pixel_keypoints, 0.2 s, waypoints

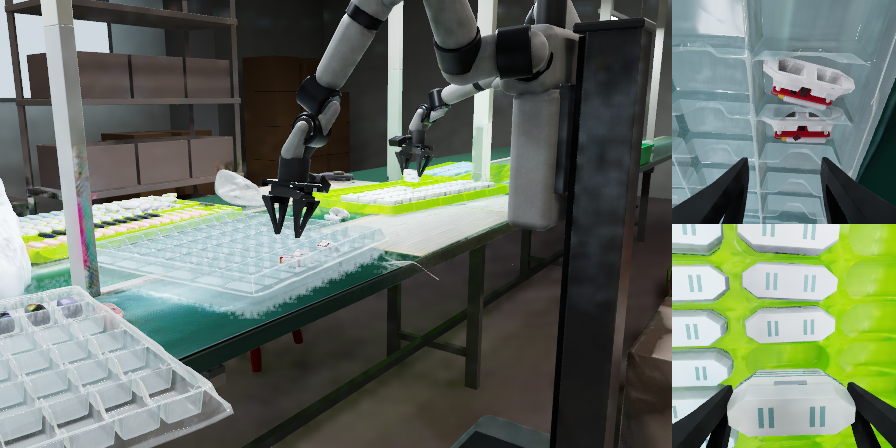R 246 -167 1922, -12 99 8, -67 -14 73, 64. L -89 11 1106, -11 99 9, 87 14 -48, 42. Camera 304, -1 -98 -20

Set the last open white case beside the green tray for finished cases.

R580368500580424508571423492 L456426487464527483438520485
